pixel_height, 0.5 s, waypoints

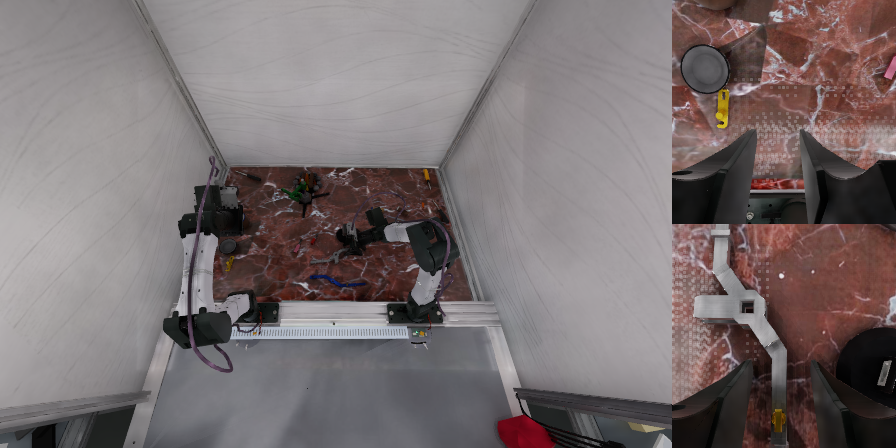R 56 944 441, -86 50 -9, -11 0 99, 41. L -330 736 414, -1 82 57, 100 0 1, 28. Camera 964, 1 86 51, 100 -1 0

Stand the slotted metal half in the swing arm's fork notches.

R346248020500500500459 L237229228500500500499
